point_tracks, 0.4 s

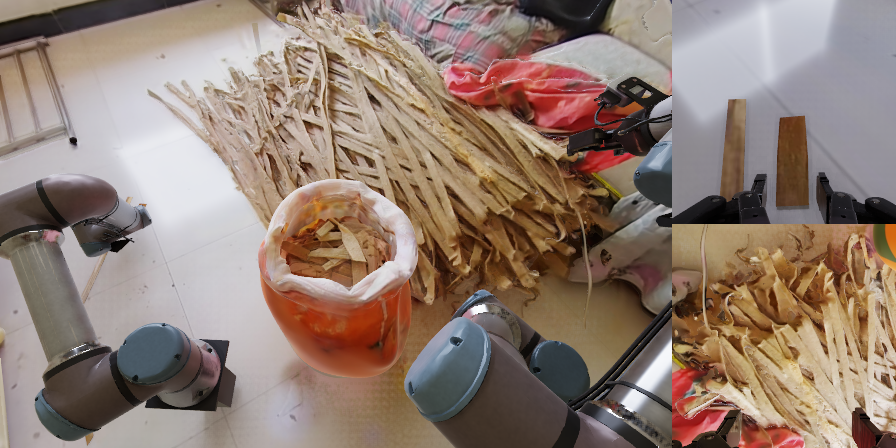R 503 -146 721, -1 3 100, -100 -1 -1, 88. L -818 -31 1447, 6 4 100, 99 14 -6, 43. Camera 1265, 2 -53 -85
0: (642.7, 133.2, 0.601)
1: (618.4, 150.4, 0.721)
2: (564.1, 149.7, 0.720)
10: (108.8, 214.2, 1.327)
11: (137.0, 217.4, 1.445)
12: (121.8, 215.1, 1.449)

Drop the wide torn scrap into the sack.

10: (110.3, 213.6, 1.333)
11: (138.2, 216.8, 1.451)
12: (123.1, 214.6, 1.455)
